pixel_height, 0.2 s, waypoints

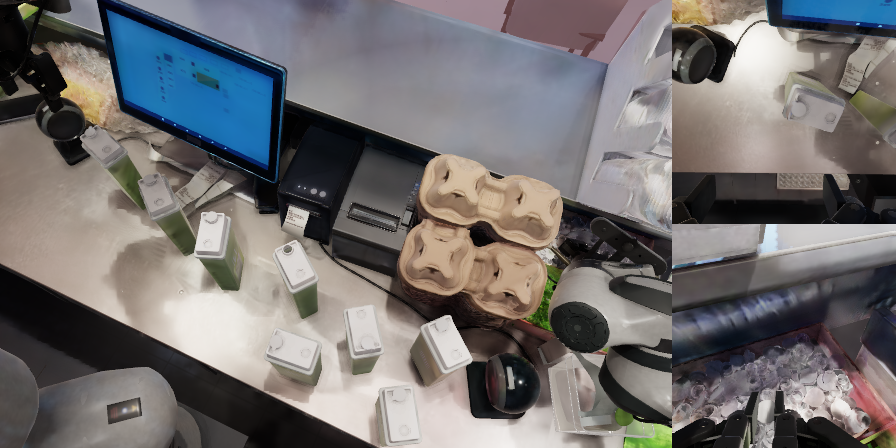R 499 826 349, 53 64 56, 72 2 -70, 17. L -495 601 527, -8 98 -18, 92 0 -40, 89. Camera 906, 0 89 45, 100 0 0

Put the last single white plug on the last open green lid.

R595274140484490512483 L036102306501500500500
